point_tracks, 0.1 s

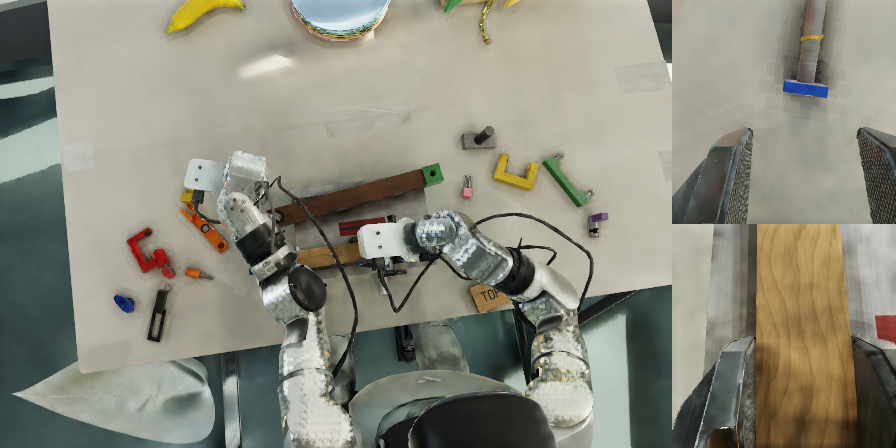R 35 46 754, -76 21 61, -13 -98 16, 30. L -163 -51 794, -20 12 97, 20 -97 16, 37. Camera 833, 0 -16 -99
0: (420.6, 238.5, 0.681)
1: (359.2, 267.0, 0.750)
2: (354.9, 237.2, 0.759)
10: (242.9, 179.9, 0.678)
11: (246.6, 179.3, 0.799)
12: (238.9, 210.3, 0.790)

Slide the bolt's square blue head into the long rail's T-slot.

0: (420.6, 238.5, 0.681)
1: (357.8, 258.0, 0.753)
2: (356.1, 246.1, 0.756)
10: (242.7, 181.2, 0.683)
11: (246.9, 180.2, 0.804)
12: (238.6, 210.5, 0.795)
